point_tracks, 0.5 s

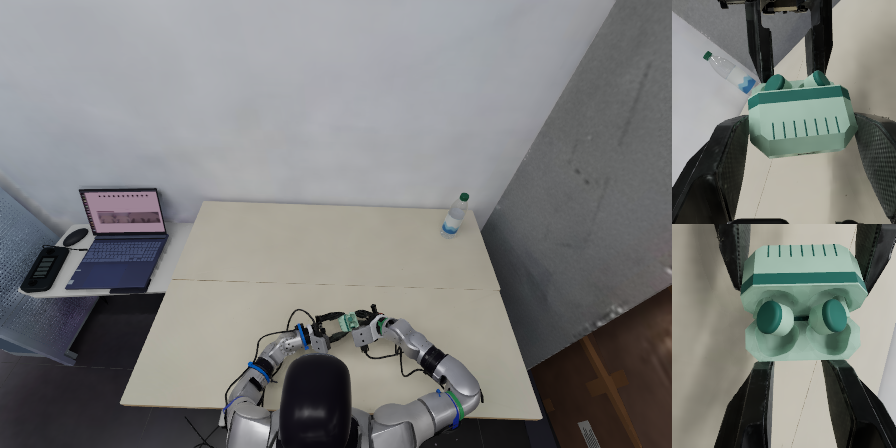R 70 290 966, -57 3 82, -29 -95 -16, 24. L 23 305 954, 94 -24 24, 20 96 18, 54. Camera 1008, 2 -65 -76
0: (385.6, 326.8, 0.867)
1: (360.5, 323.9, 0.970)
2: (356.6, 311.2, 0.963)
10: (305.7, 336.4, 0.925)
11: (345.8, 334.4, 0.961)
12: (341.1, 312.5, 0.947)

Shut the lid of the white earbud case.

0: (385.4, 330.9, 0.846)
1: (360.0, 327.1, 0.949)
2: (356.1, 314.5, 0.942)
10: (305.5, 336.4, 0.926)
11: (344.4, 328.5, 0.958)
12: (342.3, 318.7, 0.952)
